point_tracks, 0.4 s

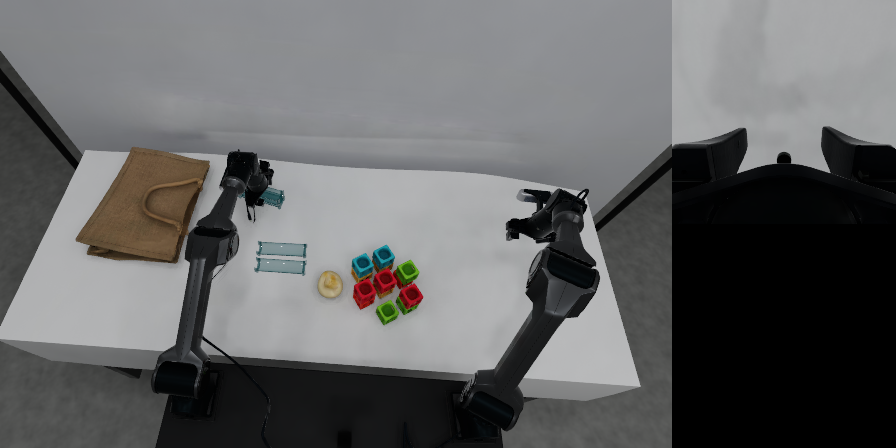R 507 35 1109, 0 35 94, -99 -11 4, 69. L -224 -97 1274, 6 28 96, -28 92 -26, 67. Camera 1101, 2 -50 -86
0: (545.3, 221.3, 0.997)
1: (540.9, 238.9, 1.108)
2: (507.4, 235.2, 1.111)
10: (253.9, 177.6, 1.159)
11: (258.8, 205.6, 1.263)
12: (268.0, 180.2, 1.285)

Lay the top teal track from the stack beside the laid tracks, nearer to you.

0: (545.2, 221.3, 0.997)
1: (541.0, 239.0, 1.107)
2: (507.2, 235.2, 1.111)
10: (254.3, 177.7, 1.160)
11: (259.2, 205.2, 1.264)
12: (268.1, 180.6, 1.286)
